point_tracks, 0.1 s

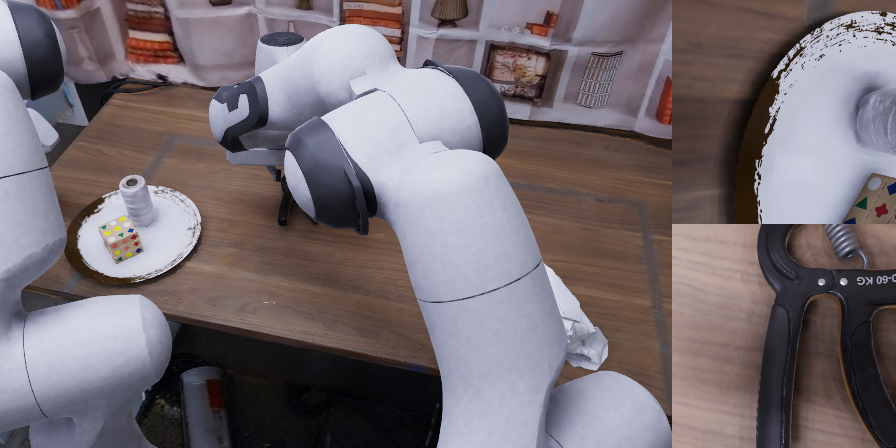R -98 -91 1163, -5 69 72, 100 2 5, 9. L -551 -93 1152, 49 69 54, 84 -21 -49, 14. Camera 897, 0 -69 -72
0: (282.9, 123.5, 1.076)
1: (275.8, 175.1, 1.162)
2: (291.1, 175.5, 1.163)
10: (-12.6, 124.1, 1.088)
11: (44.2, 171.8, 1.144)
12: (33.2, 176.3, 1.161)

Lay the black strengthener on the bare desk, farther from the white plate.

0: (285.6, 120.3, 1.076)
1: (279.2, 172.3, 1.162)
2: (296.1, 172.3, 1.163)
10: (-12.5, 124.1, 1.088)
11: (44.4, 171.8, 1.144)
12: (33.1, 176.4, 1.161)
